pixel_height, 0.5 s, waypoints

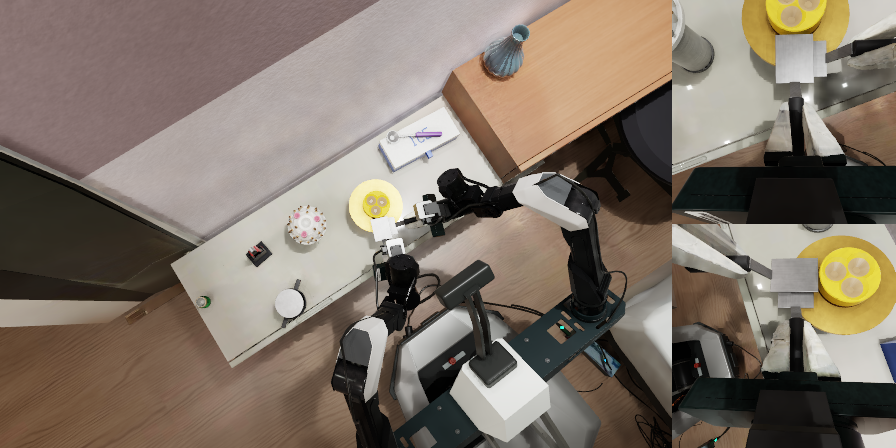R 197 1326 203, -75 64 -17, -22 0 98, 16. L 136 1315 115, -15 75 64, 98 1 22, 16. Camera 1418, 0 99 15, 100 0 0

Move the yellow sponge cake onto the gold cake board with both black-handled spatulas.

R415222117500500499484 L390259133500501500484
